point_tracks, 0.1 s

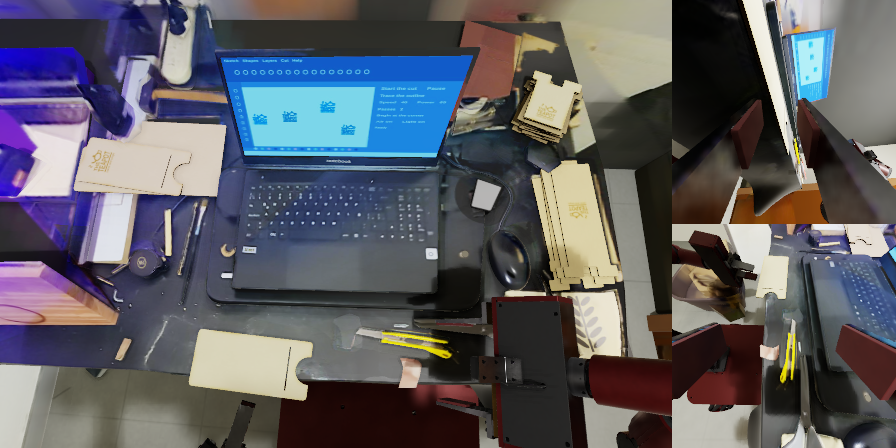R 148 179 502, -66 16 74, 6 -96 26, 91. L -155 321 657, 30 -91 28, 12 -26 -96, 29. Camera 717, -6 -27 -96
0: (547.1, 373.2, 0.414)
1: (450.3, 408.2, 0.488)
2: (448.5, 317.9, 0.516)
10: (218.5, 489.9, 0.624)
11: (243.8, 415.0, 0.634)
12: (246.7, 409.0, 0.681)

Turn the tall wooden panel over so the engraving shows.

0: (547.2, 373.2, 0.414)
1: (450.4, 408.4, 0.488)
2: (448.6, 317.6, 0.517)
10: (220.4, 489.5, 0.626)
11: (243.6, 414.6, 0.636)
12: (247.9, 408.8, 0.683)
